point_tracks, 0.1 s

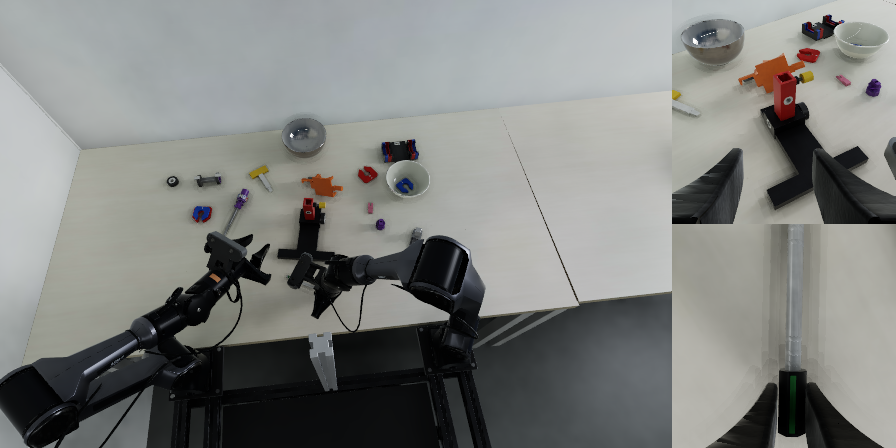R -29 178 1008, -17 35 92, 43 -82 38, 15. L -185 49 891, 43 -48 76, 86 46 -20, 41. Camera 998, -1 -47 -88
0: (332.1, 282.4, 0.897)
1: (322.1, 297.5, 1.001)
2: (327.8, 285.8, 1.015)
10: (222.6, 275.0, 0.800)
11: (267.4, 251.2, 0.885)
12: (245.9, 238.8, 0.897)

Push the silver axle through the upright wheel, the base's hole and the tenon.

0: (332.4, 283.5, 0.904)
1: (323.4, 296.0, 1.011)
2: (326.7, 289.3, 1.019)
10: (222.6, 275.1, 0.800)
11: (267.5, 251.3, 0.885)
12: (245.8, 238.8, 0.897)
